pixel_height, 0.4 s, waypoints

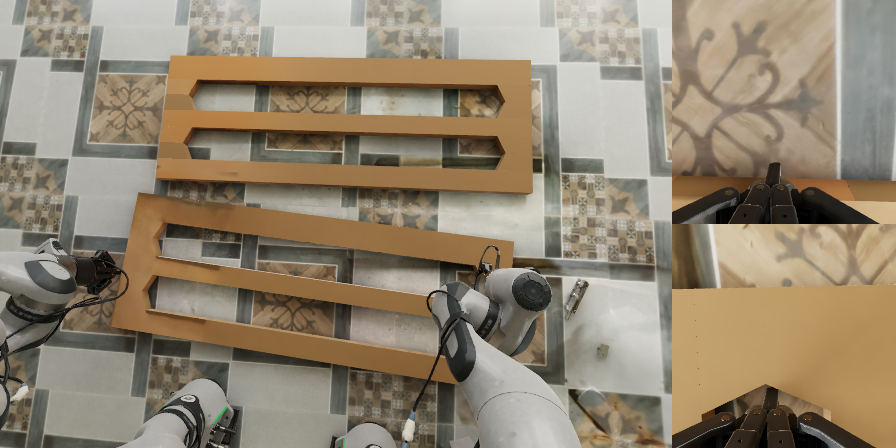R 334 975 -58, 7 100 -3, -17 -2 -99, 0. L -730 980 -22, 10 100 -2, 14 1 99, 0. Camera 1003, -6 99 12, 100 6 0

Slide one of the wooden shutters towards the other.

R484285025502498501501 L125273025502501503501
